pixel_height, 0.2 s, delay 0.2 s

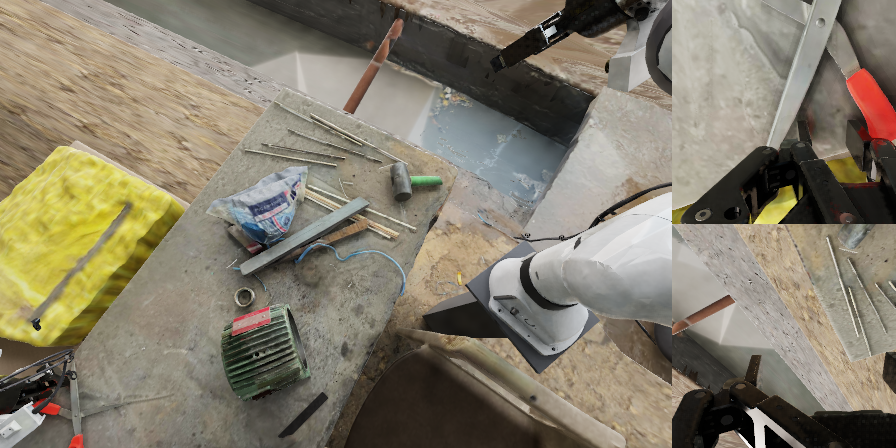R 289 380 432, -24 90 37, -83 1 -56, 88. L -600 744 -100, 1 100 0, -75 0 -66, 33. Camera 756, 0 94 34, 100 0 0

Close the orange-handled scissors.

L058389007501500501531
